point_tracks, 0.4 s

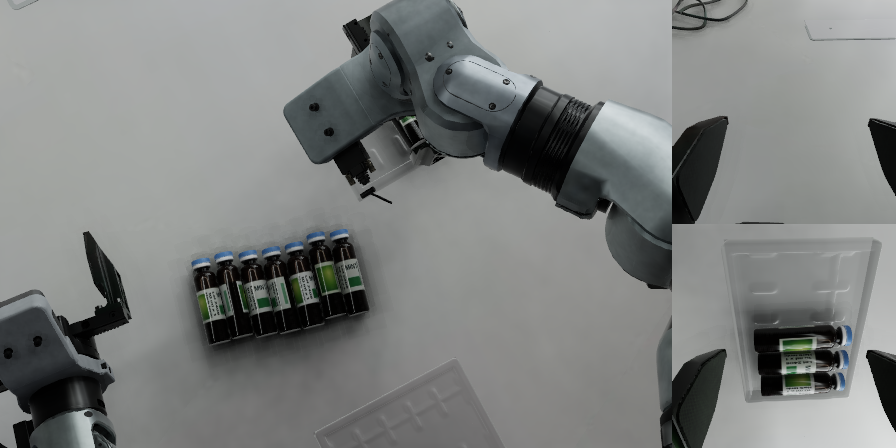R 48 -92 825, -3 14 99, -48 -87 11, 79. L -223 31 785, -33 -81 48, 94 -35 4, 82. Camera 848, 0 -19 -98
0: (414.3, 60.3, 0.706)
1: (428.8, 160.9, 0.820)
2: (367.3, 51.8, 0.831)
10: (68.9, 411.8, 0.727)
11: (100.8, 242.4, 0.787)
12: (-29.2, 290.5, 0.783)

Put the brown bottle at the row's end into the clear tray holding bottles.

0: (405.4, 182.6, 0.688)
1: (383.2, 290.7, 0.792)
2: (344.5, 166.4, 0.811)
